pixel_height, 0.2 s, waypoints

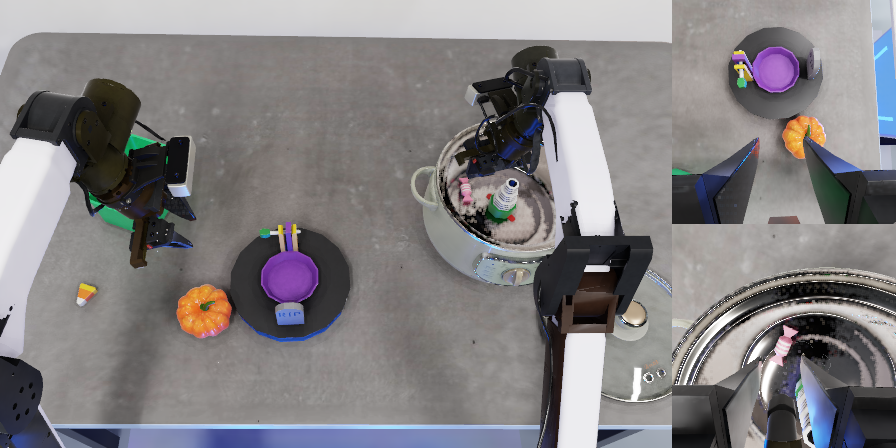R 237 792 533, -25 96 11, 90 19 39, 31. L -185 695 373, 42 91 0, 1 0 -100, 37. Camera 904, 1 88 48, 100 -1 0

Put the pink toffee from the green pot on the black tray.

R474178092492508508501 L185230209500500500501
